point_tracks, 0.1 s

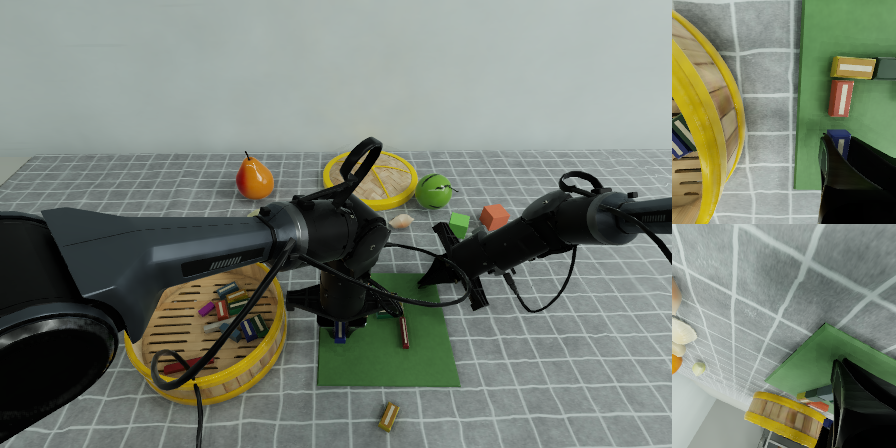R 151 100 610, -60 52 61, 31 85 -42, 0. L 6 150 528, -3 69 73, 100 2 1, 14. Camera 507, 0 -73 -68
0: (487.0, 249.3, 0.538)
1: (423.5, 277.8, 0.615)
2: (428.4, 288.7, 0.606)
10: (343.6, 279.3, 0.440)
11: (352.0, 327.1, 0.528)
12: (328.4, 326.6, 0.527)

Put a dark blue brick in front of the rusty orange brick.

10: (345.4, 277.7, 0.441)
11: (352.7, 324.3, 0.530)
12: (333.1, 324.1, 0.530)
